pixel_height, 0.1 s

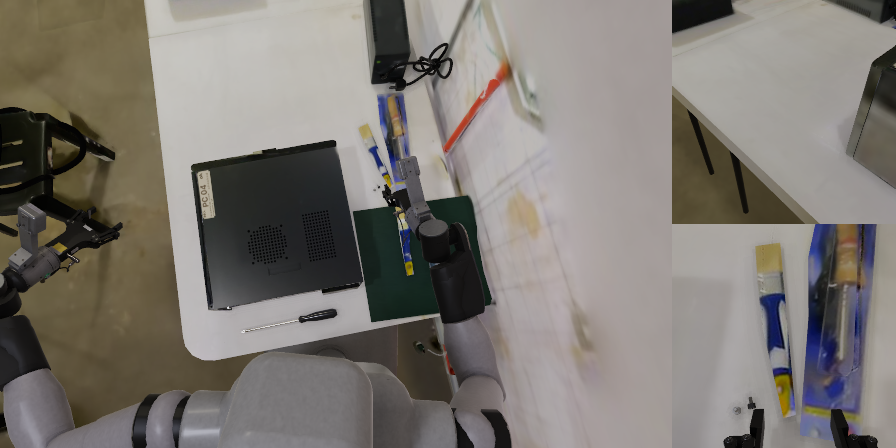R 157 1101 326, -19 73 66, 96 0 27, 47. L -539 1006 219, 43 59 68, 85 -2 -52, 70. Camera 1154, 0 98 20, 100 0 0

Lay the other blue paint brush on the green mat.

R386164059501495500501
